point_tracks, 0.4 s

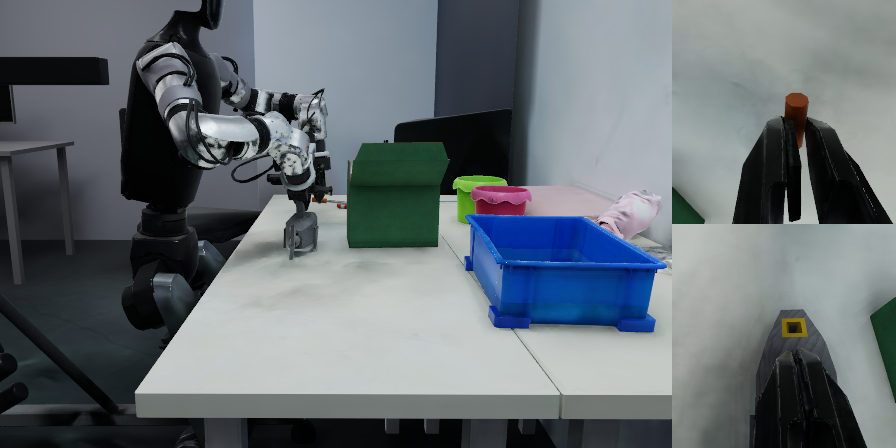R -62 -33 1149, 7 55 83, 99 2 -10, 0. L -37 -60 1357, 9 99 13, 14 -14 98, 10. Camera 272, 0 -98 -20
0: (296.1, 167.9, 1.049)
1: (299.0, 207.0, 1.150)
2: (309.2, 207.2, 1.148)
10: (314.7, 144.9, 1.342)
11: (320.9, 197.0, 1.372)
12: (318.6, 198.3, 1.343)

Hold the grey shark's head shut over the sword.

10: (318.8, 139.8, 1.328)
11: (314.3, 193.1, 1.317)
12: (316.5, 191.3, 1.298)
